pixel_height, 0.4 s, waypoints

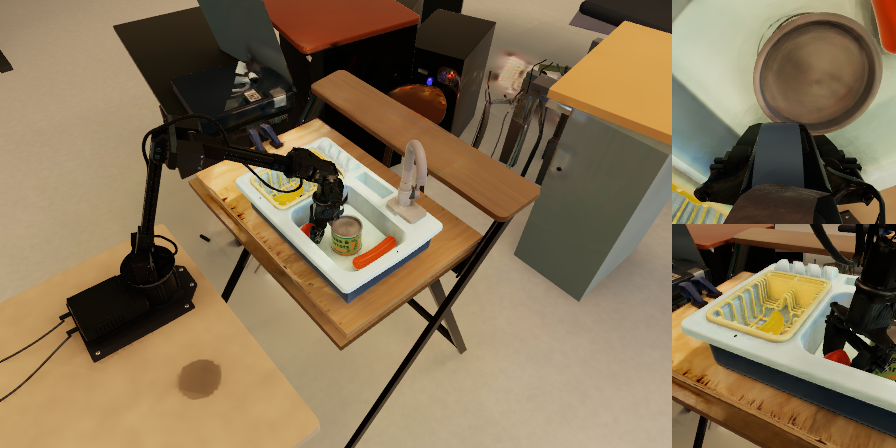R -46 754 698, -19 98 1, 5 2 -100, 37. Camera 808, 0 73 69, 100 0 0

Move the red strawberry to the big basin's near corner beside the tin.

R314231052500500500513
